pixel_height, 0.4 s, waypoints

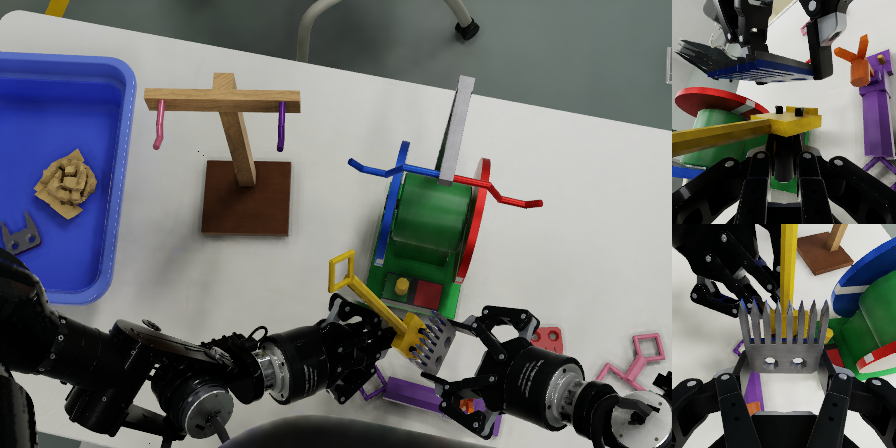R 120 893 186, -64 65 40, 45 -11 89, 62. L 67 911 213, 82 44 36, -5 69 -73, 17. Camera 1034, 0 93 36, 100 0 0

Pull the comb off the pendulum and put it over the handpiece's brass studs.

R449364145525466485459 L394332122500500500483
